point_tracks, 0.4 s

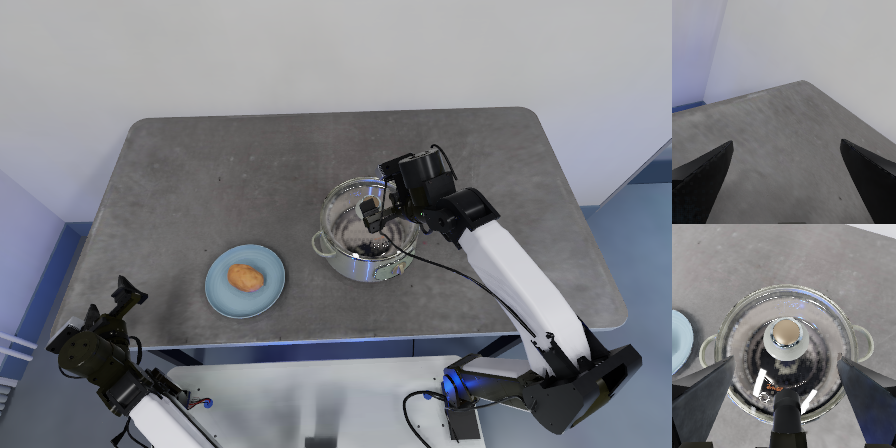R 104 -42 731, -28 -10 95, 90 -37 23, 84. L -471 146 755, -45 -61 65, 73 -67 -13, 88. Camera 867, -1 -52 -85
0: (417.4, 206.2, 0.616)
1: (364.9, 212.5, 0.719)
2: (409.9, 194.1, 0.743)
10: (111.3, 342.6, 0.677)
11: (125.3, 277.7, 0.747)
12: (91.6, 311.5, 0.762)

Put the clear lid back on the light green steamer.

0: (418.9, 206.2, 0.611)
1: (366.1, 213.0, 0.714)
2: (411.7, 194.4, 0.737)
10: (111.3, 342.6, 0.677)
11: (125.3, 277.7, 0.748)
12: (91.7, 311.5, 0.762)
